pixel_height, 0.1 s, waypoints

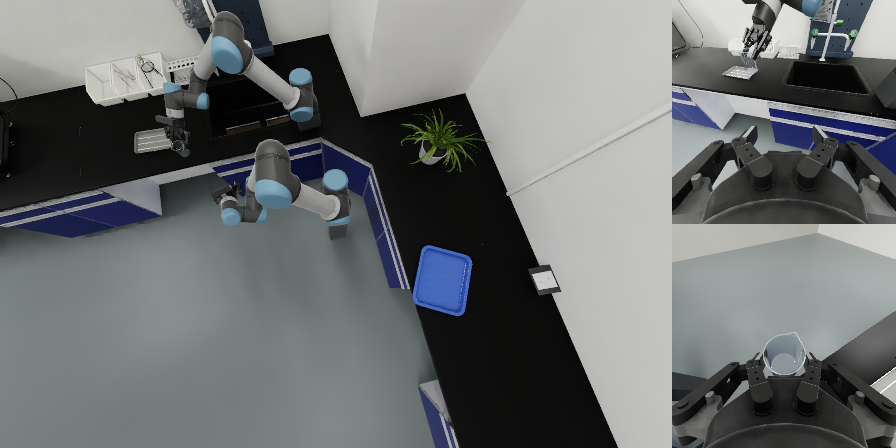R -844 1240 732, -20 70 -68, -96 0 28, 55. L -563 1238 496, -38 57 72, 89 1 46, 85. Camera 1468, 0 97 24, 100 0 0

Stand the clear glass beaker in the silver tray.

R164140198500547500460 L227188230500500499500
